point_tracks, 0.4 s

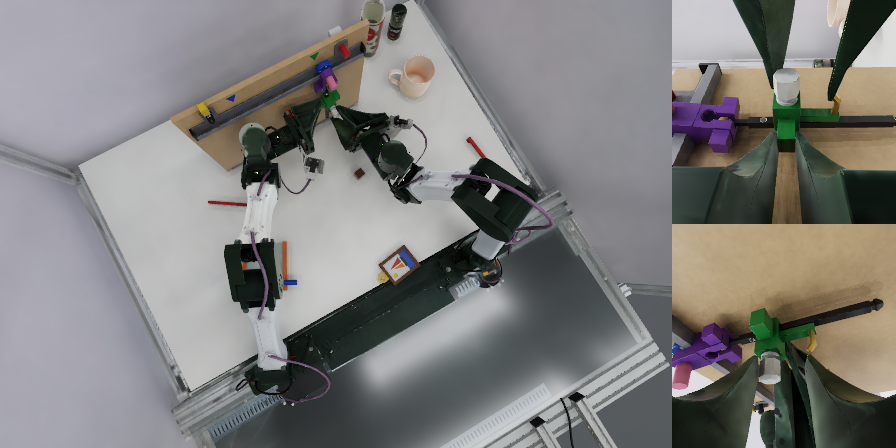R 11 -268 833, -51 -85 13, -30 32 90, 39. L -41 -282 819, 88 -46 7, -1 13 99, 14. Camera 958, 1 -12 -99
0: (366.2, 154.9, 0.817)
1: (344.3, 107.2, 0.806)
2: (336.9, 121.8, 0.859)
10: (274.2, 129.0, 0.811)
11: (319.1, 110.1, 0.835)
12: (318.5, 103.5, 0.802)

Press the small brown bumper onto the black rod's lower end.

0: (369.8, 160.4, 0.808)
1: (347.4, 112.2, 0.795)
2: (339.5, 126.3, 0.848)
10: (273.0, 128.7, 0.810)
11: (317.4, 107.6, 0.828)
12: (316.9, 103.7, 0.808)
